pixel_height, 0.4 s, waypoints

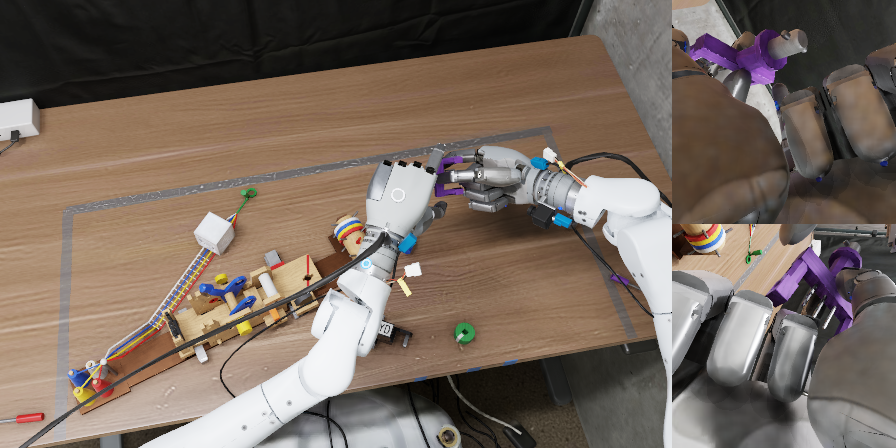R 160 849 533, -96 9 -26, 11 -73 -68, 10, tips -57 -154 229, -55 -171 229, -30 -145 134, -9 -147 131, 10 -153 122. L 154 851 527, 29 69 66, -7 -67 74, 74, tips -71 126 225, -71 215 226, -30 153 127, -9 155 123, 10 161 115. Camera 1131, 0 88 47, 100 0 0

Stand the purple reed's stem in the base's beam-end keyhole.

R434181280511493489490m500500500r500500500 L428185310500500500504t500500500i500500500r500500500
